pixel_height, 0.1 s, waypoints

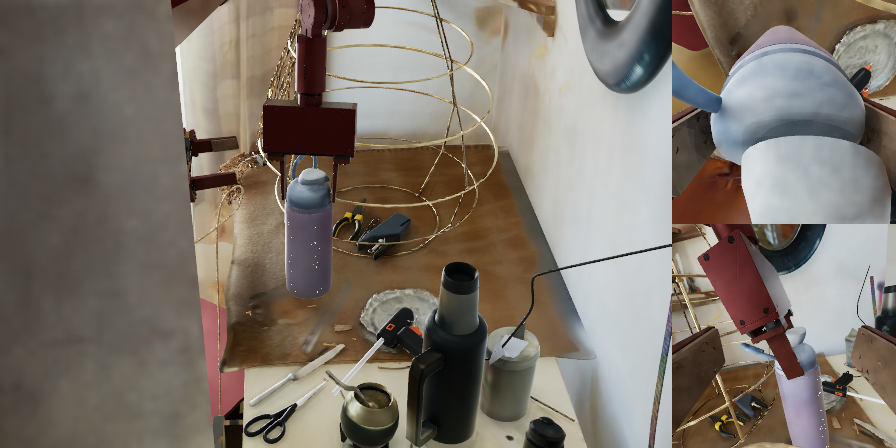R -165 802 1337, 99 -13 3, 5 17 -98, 74. L -43 861 1339, -3 97 -26, 100 0 -9, 71. Camera 1084, 0 57 82, 100 0 0

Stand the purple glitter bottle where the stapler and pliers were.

R229161281500501500500 L299198196500502500460
